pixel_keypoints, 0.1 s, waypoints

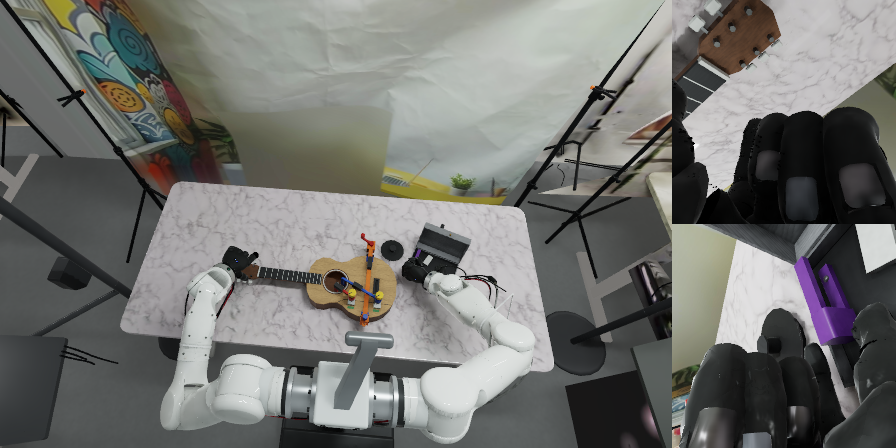R 316 164 1490, 25 2 97, 91 35 -24, 36, tips 13 -131 210, 27 -163 198, 12 -122 113, 25 -126 115, 25 -115 98. L -332 158 1339, 10 51 86, 13 -86 49, 56, tips -30 132 197, -19 197 201, -9 130 109, -4 126 98, 9 126 85. Camera 1416, 0 -50 -87

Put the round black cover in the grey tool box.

R577549477570544480585556478 L397543500411549502406582498t500500500i500500500r500500500
